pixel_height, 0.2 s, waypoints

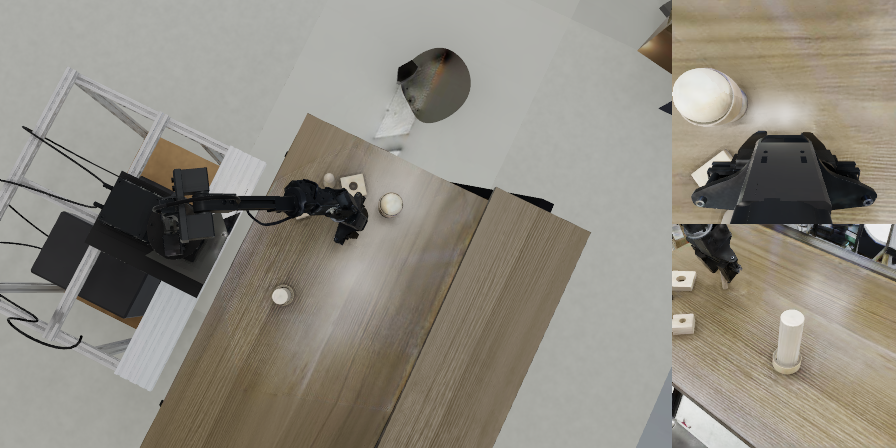R 38 1335 125, 35 92 -17, -44 0 -90, 30. Camera 1374, 0 100 9, 100 0 0

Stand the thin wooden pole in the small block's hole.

R358225039501502499495
